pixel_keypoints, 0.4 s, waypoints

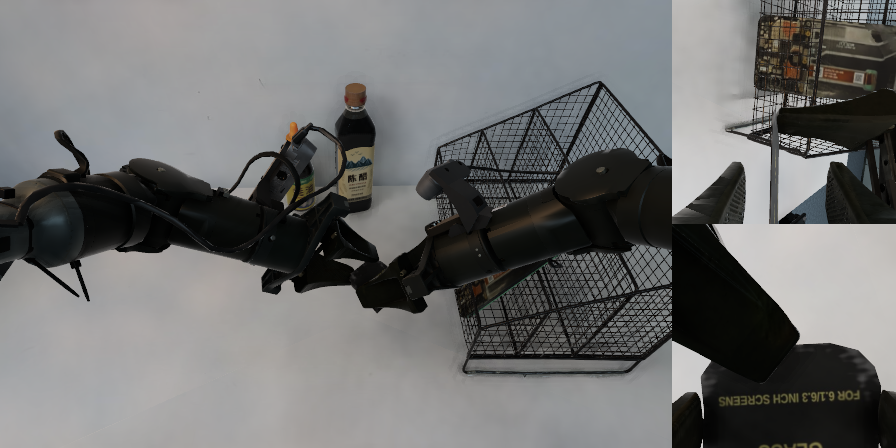R 56 63 464, -72 37 58, 53 -25 81, 75. L 22 43 464, 82 28 50, 55 -63 -55, 34. Camera 556, -2 -69 -73

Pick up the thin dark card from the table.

R653525487533598504565559480 L449532551552551548527588540
